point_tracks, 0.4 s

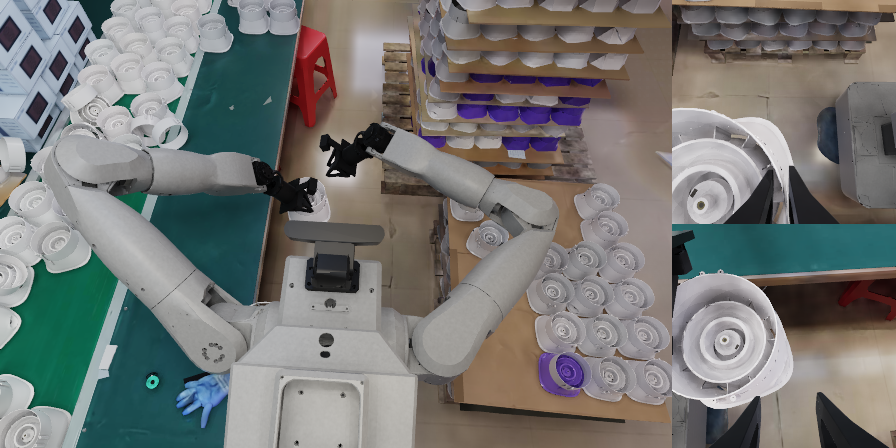R -19 -170 1263, -65 31 70, 11 -87 49, 35. L -82 -47 1254, 63 41 65, -6 87 -49, 10. Camera 1496, 1 -49 -87
0: (356.3, 152.9, 1.179)
1: (329.0, 176.6, 1.249)
2: (331.1, 162.5, 1.276)
10: (281.6, 190.7, 1.176)
11: (309.1, 213.0, 1.247)
12: (310.0, 204.8, 1.261)

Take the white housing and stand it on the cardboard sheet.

0: (351.4, 151.0, 1.178)
1: (324.4, 175.6, 1.247)
2: (326.2, 161.1, 1.274)
10: (282.0, 190.0, 1.178)
11: (309.7, 210.7, 1.251)
12: (310.3, 205.2, 1.261)
